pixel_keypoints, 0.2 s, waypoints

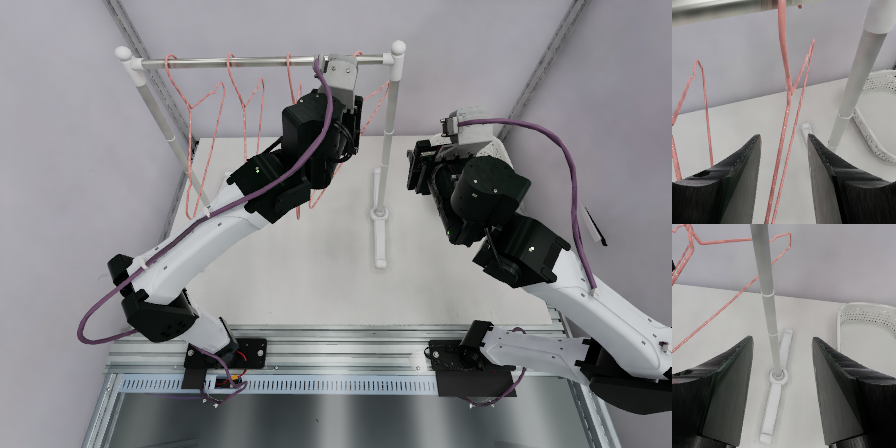R 158 -129 555, -14 -84 52, 99 -14 4, 46. L 14 -198 584, 25 -78 58, 97 22 -13, 36. Camera 851, -2 -51 -86

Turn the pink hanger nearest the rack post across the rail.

R609473500569396500607389500 L491404499525345496493336498
